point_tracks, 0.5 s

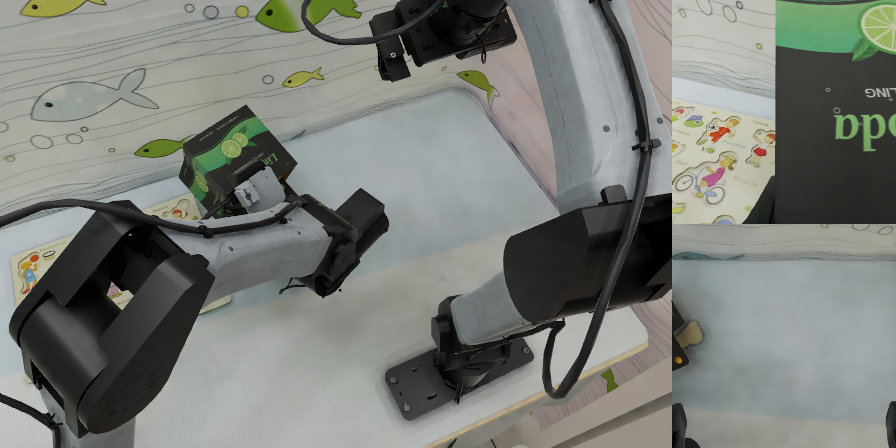R 101 -192 590, -18 11 98, 92 -34 21, 98. L -141 -14 703, -72 -38 58, 68 -58 45, 2. Camera 709, 0 -53 -85
0: (469.3, 1.1, 0.473)
1: (377.3, 71.1, 0.578)
2: (468.0, 42.9, 0.603)
10: (291.1, 249.2, 0.633)
11: (238.7, 208.8, 0.708)
12: (226.4, 218.0, 0.698)

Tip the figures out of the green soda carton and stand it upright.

0: (469.3, 1.0, 0.473)
1: (377.3, 70.9, 0.578)
2: (468.0, 42.7, 0.603)
10: (252.5, 201.1, 0.535)
11: (236.4, 220.1, 0.647)
12: (224.3, 229.9, 0.639)
